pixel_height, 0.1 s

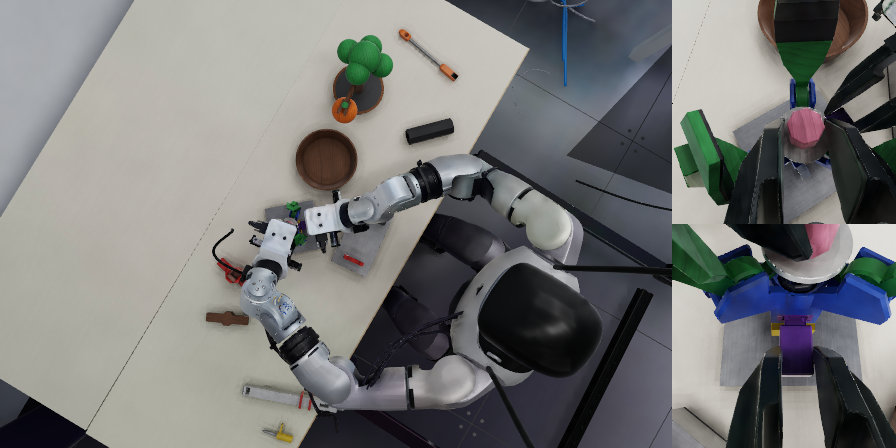R -48 1024 36, -69 71 -14, -17 3 98, 17. L -91 970 27, 25 69 68, 94 0 -34, 19. Camera 1083, 0 100 4, 100 0 0

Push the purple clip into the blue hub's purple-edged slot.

R307224060500499500485 L288229105498499499488
